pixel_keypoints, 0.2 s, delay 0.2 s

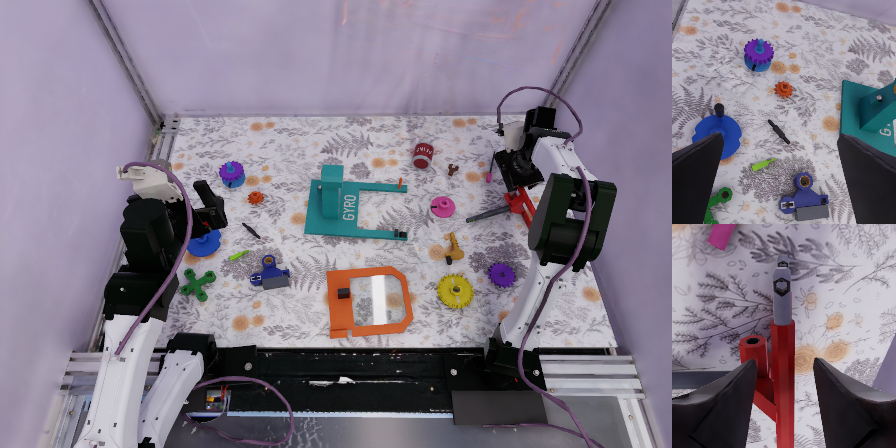R 467 -97 1086, 17 12 98, 95 -30 -13, 45. L -271 -39 824, -2 -67 75, 97 -19 -15, 84. Camera 965, -1 -51 -86

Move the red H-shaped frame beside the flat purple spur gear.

R695427500678445497686442503 L345535500
